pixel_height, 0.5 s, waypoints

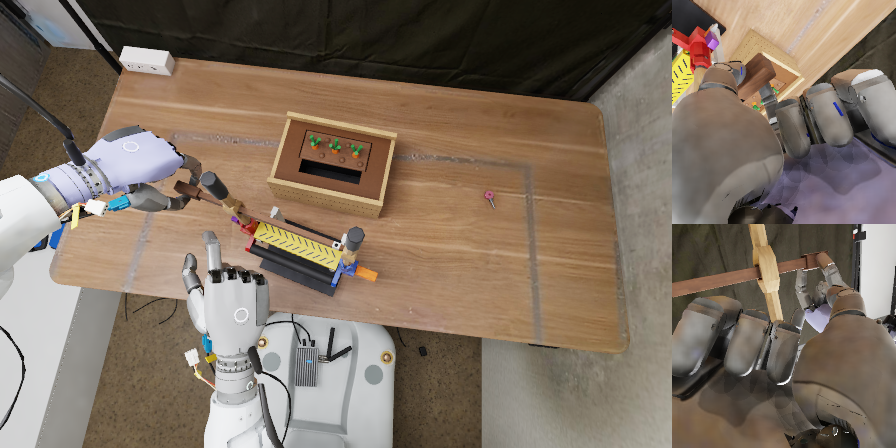R -210 526 105, -46 44 77, -63 45 -64, 32, tips -64 -139 231, -60 -181 231, -30 -142 132, -10 -145 128, 10 -152 121. L -257 568 215, 1 100 1, 33 -1 95, 15, tips -52 160 212, -52 186 215, -24 158 120, -4 160 116, 15 166 107. Camera 882, 0 96 27, 100 0 0

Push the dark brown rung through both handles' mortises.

R201249355500500500502t500500500i500501500r500500500l500500500 L200195314501501500485r500500500l500500500
